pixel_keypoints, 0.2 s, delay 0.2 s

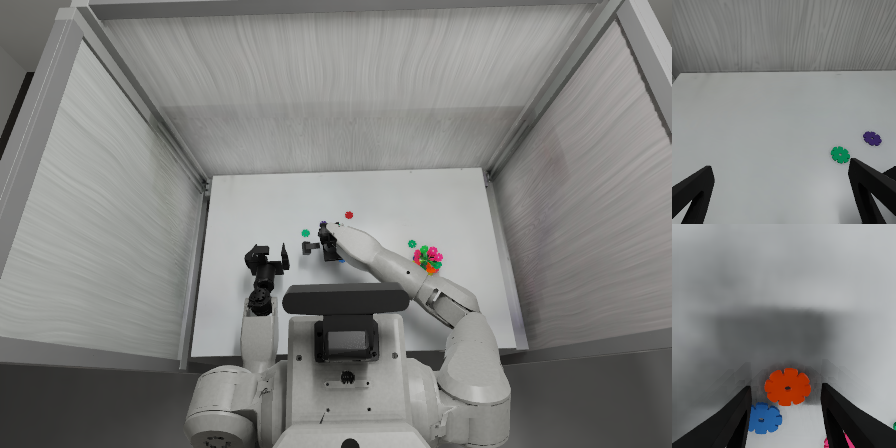R -13 107 1360, 1 39 92, -11 -92 39, 47. L -218 76 1223, 0 -73 69, 100 -3 -3, 89. Camera 1313, -2 -39 -92

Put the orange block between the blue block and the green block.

R496530509498555511496537506
